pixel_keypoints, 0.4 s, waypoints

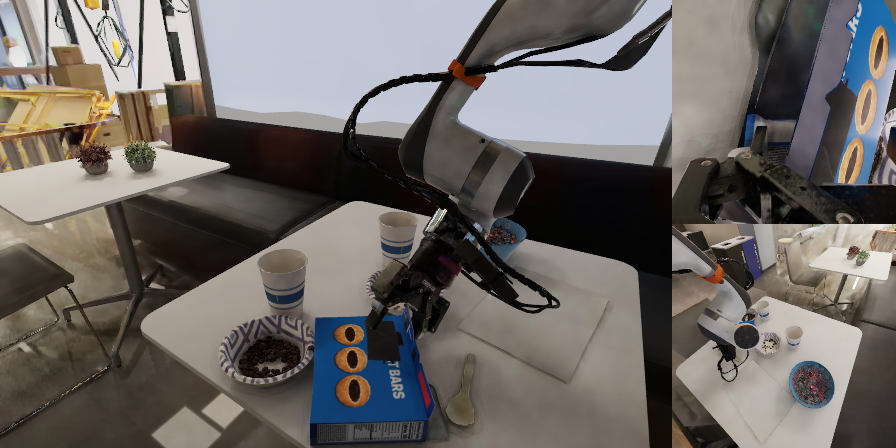R 78 175 570, -57 81 -10, -65 -52 -55, 87. Camera 444, -1 -91 -42

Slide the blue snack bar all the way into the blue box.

R586581507563694505522655501
